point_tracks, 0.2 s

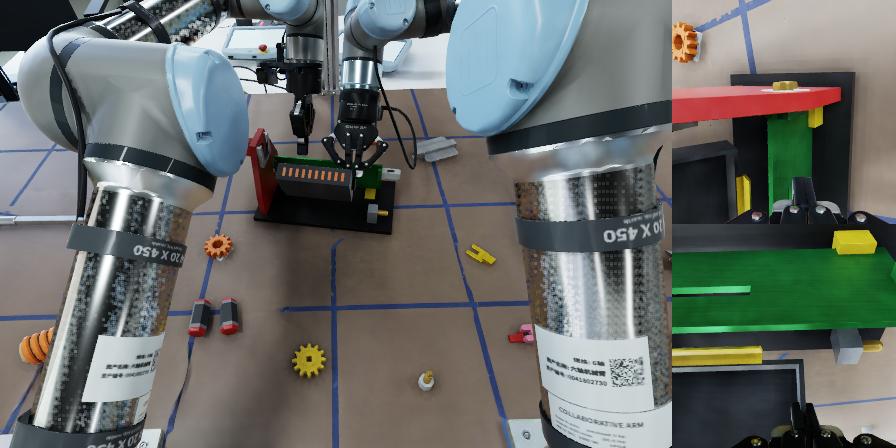R 30 -78 738, -8 98 16, 99 10 -12, 4. L -72 -162 829, -5 94 33, 15 -32 94, 0. Camera 612, -2 -65 -76
0: (357.2, 119.1, 0.719)
1: (345.2, 182.6, 0.740)
2: (357.7, 183.8, 0.737)
10: (303.8, 90.4, 0.790)
11: (303.8, 148.5, 0.839)
12: (301.5, 149.8, 0.819)

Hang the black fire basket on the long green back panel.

0: (356.9, 118.1, 0.723)
1: (346.3, 181.5, 0.744)
2: (356.5, 182.4, 0.742)
10: (303.3, 91.1, 0.789)
11: (303.3, 149.2, 0.838)
12: (301.0, 150.6, 0.818)
